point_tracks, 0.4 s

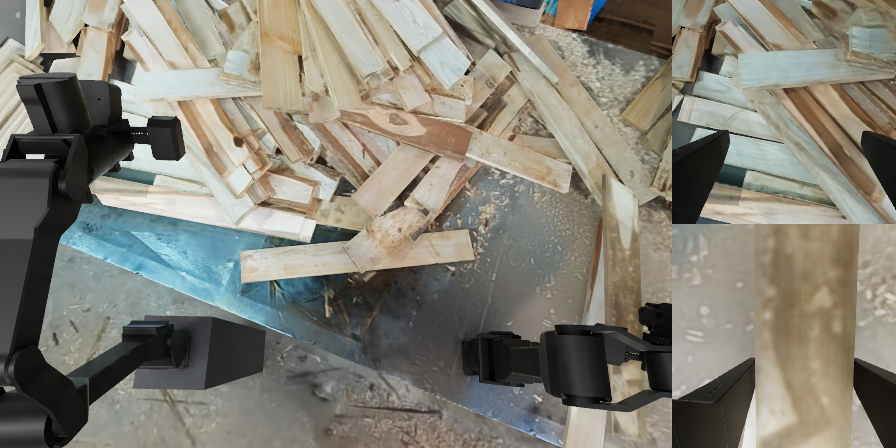R 530 214 708, 10 2 100, 98 16 -10, 57. L -322 -163 633, 0 -50 87, 100 3 1, 86. Camera 818, 1 -31 -95
0: (676.9, 362.8, 0.588)
1: (603.6, 337.1, 0.711)
2: (648.0, 345.0, 0.704)
10: (100.1, 149.0, 0.529)
11: (171.6, 125.6, 0.633)
12: (106.5, 123.5, 0.632)

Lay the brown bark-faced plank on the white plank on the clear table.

0: (661.1, 399.7, 0.594)
1: (595.5, 368.3, 0.717)
2: (630.8, 379.3, 0.710)
10: (100.0, 149.1, 0.529)
11: (171.5, 125.5, 0.633)
12: (106.3, 123.6, 0.632)
